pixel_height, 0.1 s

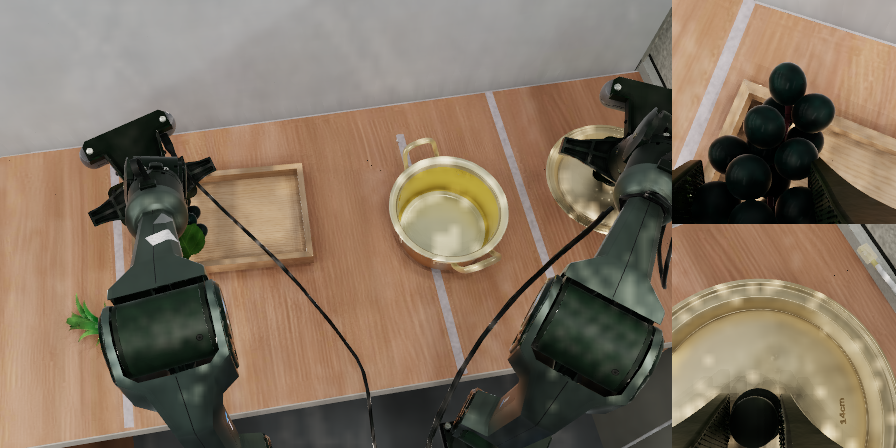R 362 813 482, 14 89 43, 95 0 -31, 23. L -252 885 485, -25 87 42, 87 1 50, 52. Camera 973, 0 90 44, 100 0 0

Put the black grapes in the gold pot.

R618168160500500500477 L152191093501500501460
